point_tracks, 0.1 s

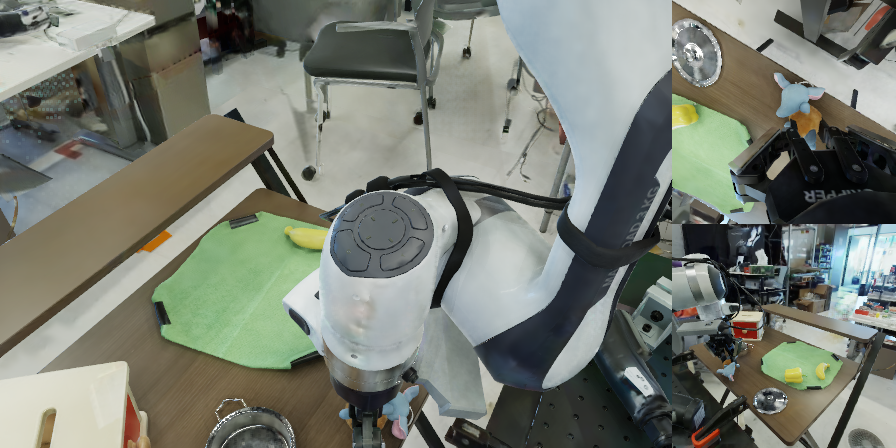R 32 219 650, 1 62 78, 0 78 -62, 33. Camera 620, 0 -77 -64
0: (367.2, 370.1, 0.556)
1: (362.7, 391.5, 0.666)
2: (363.9, 437.2, 0.633)

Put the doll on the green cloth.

0: (312.0, 312.6, 0.565)
1: (320.5, 357.2, 0.664)
2: (317.5, 373.3, 0.652)
